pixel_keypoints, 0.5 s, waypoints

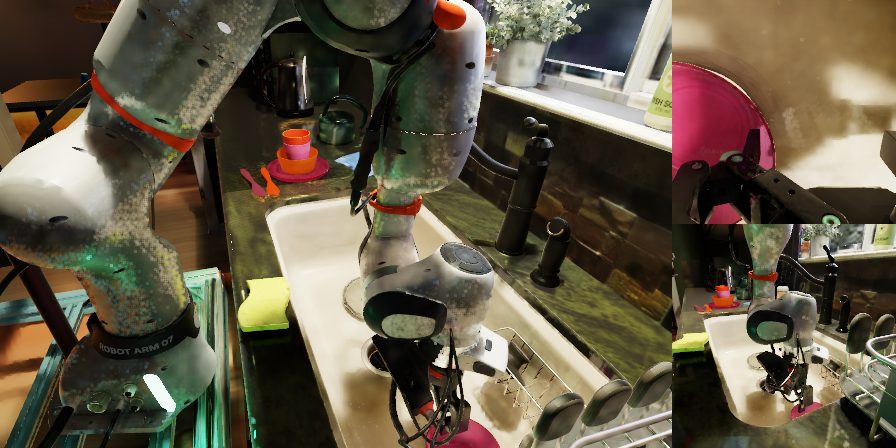R 172 335 683, 0 85 53, -32 -50 80, 88. Camera 454, 0 -85 -52

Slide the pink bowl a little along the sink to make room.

R599705523607813516575730522
